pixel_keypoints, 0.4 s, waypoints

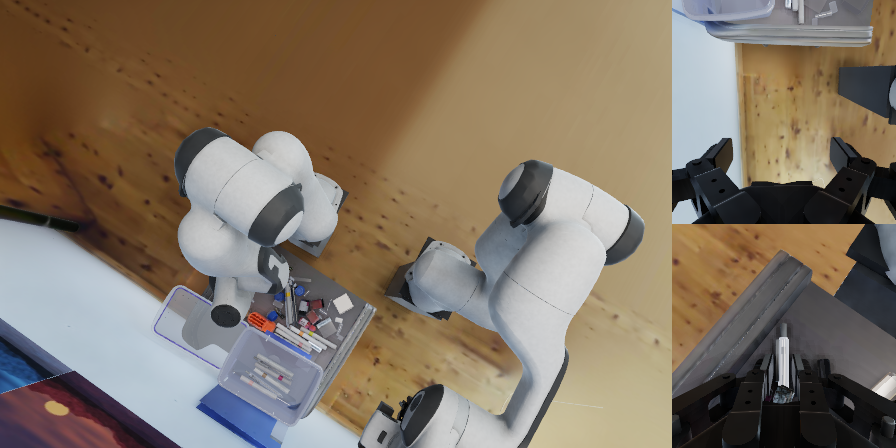R -266 124 1231, -4 -28 96, 100 -8 2, 18. L 128 445 882, -2 20 98, 52 -83 18, 85. Camera 1259, 0 -16 -99

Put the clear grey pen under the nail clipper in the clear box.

R408582498412559498418559498
